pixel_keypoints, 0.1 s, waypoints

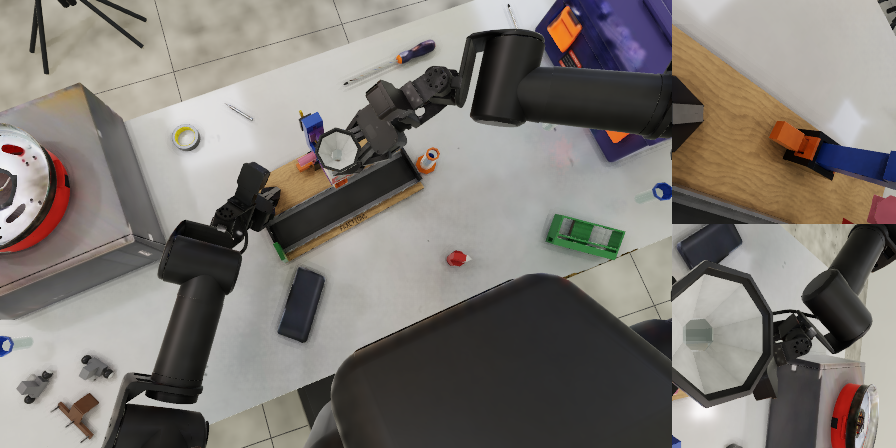R 2 -110 678, -76 48 43, -48 -87 12, 29. L -145 -69 894, 34 -41 85, 85 51 -10, 0. Camera 893, 0 -19 -98

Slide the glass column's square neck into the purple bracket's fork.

R556343502503411504497396499 L411489506442463506435457506
